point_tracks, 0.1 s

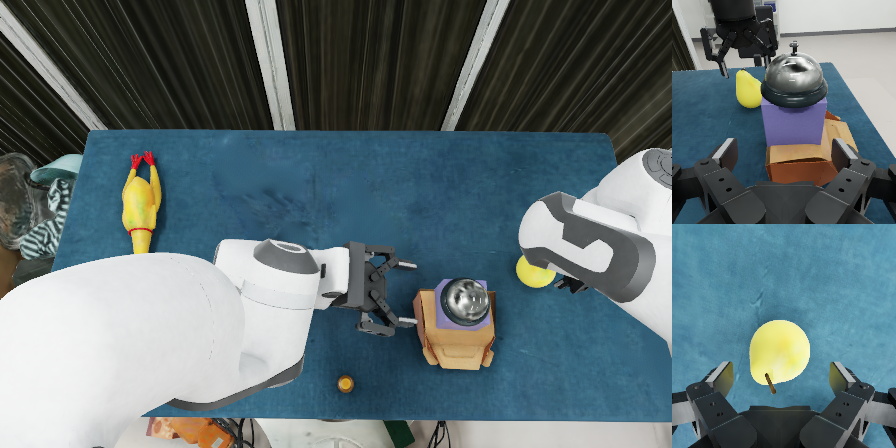R 394 67 833, -1 40 92, 25 89 -39, 85. L 127 118 763, 91 18 37, -5 94 -35, 85. Camera 890, 0 -38 -92
0: (582.6, 235.8, 0.723)
1: (537.5, 235.1, 0.853)
2: (562.0, 287.2, 0.812)
10: (347.4, 284.4, 0.719)
11: (411.5, 325.3, 0.745)
12: (410.9, 264.1, 0.782)

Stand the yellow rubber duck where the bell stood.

0: (575.6, 241.6, 0.743)
1: (532.9, 238.6, 0.873)
2: (556.4, 290.0, 0.834)
10: (319.7, 274.1, 0.708)
11: (380.6, 318.1, 0.745)
12: (386.0, 256.3, 0.773)
